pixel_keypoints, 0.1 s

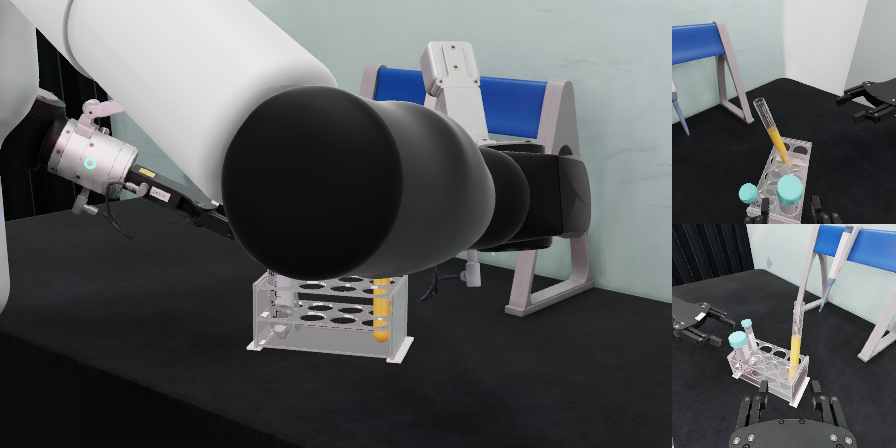R 66 1 1064, -23 8 97, 97 -5 24, 48. L -89 5 1177, 90 41 13, 3 23 -97, 47. Camera 410, 1 -97 -23

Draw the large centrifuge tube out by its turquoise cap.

R610485500537503500601499499 L332447502434529500436505504
